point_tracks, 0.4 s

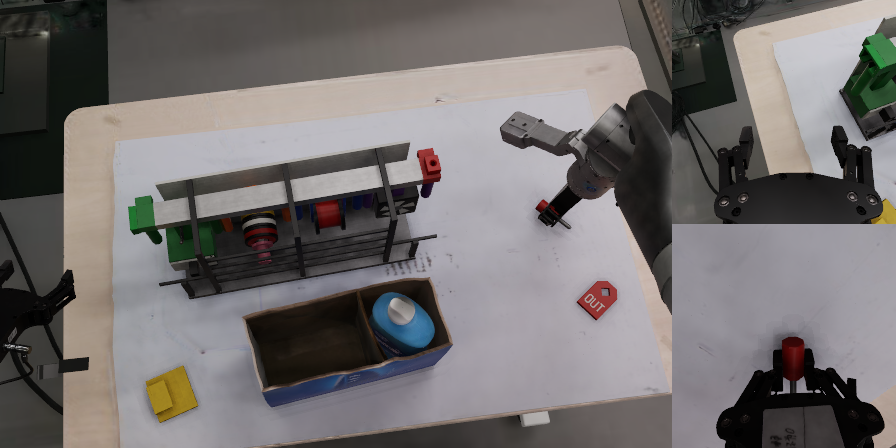R 327 -19 1082, -6 30 95, 68 -69 26, 18. L -369 65 873, 13 -57 81, 99 15 -6, 70. Camera 1030, 0 -36 -93
0: (582.4, 183.6, 0.968)
1: (544.0, 219.7, 1.077)
2: (558.8, 202.8, 1.087)
10: (-17.1, 346.9, 0.776)
11: (70.6, 282.9, 0.871)
12: (0.1, 271.7, 0.876)

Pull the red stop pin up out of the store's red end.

0: (579.4, 186.2, 0.977)
1: (544.8, 217.7, 1.089)
2: (552.6, 208.8, 1.094)
